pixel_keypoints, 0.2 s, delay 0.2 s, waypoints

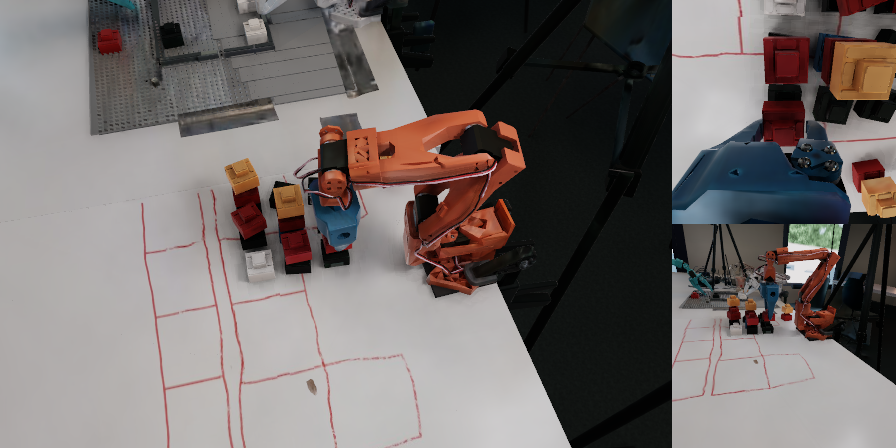R -2 11 695, 0 50 87, -22 -84 49, 30. Camera 658, 0 -52 -85

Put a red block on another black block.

R498433509502538512495498503
